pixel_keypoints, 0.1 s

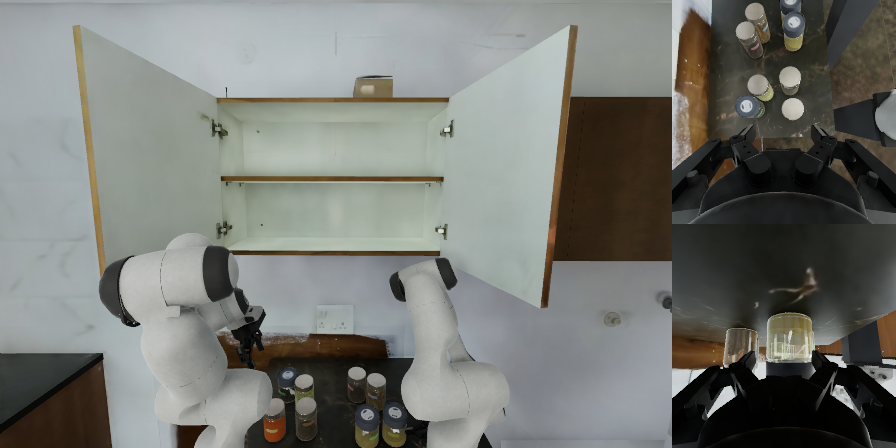R 257 717 991, -87 37 32, -27 18 -95, 85. L -287 487 987, 33 91 23, -6 26 -96, 85. Camera 919, 0 -99 -14

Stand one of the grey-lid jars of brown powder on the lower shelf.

R590795503560782508558824497 L403672481419726486428686494
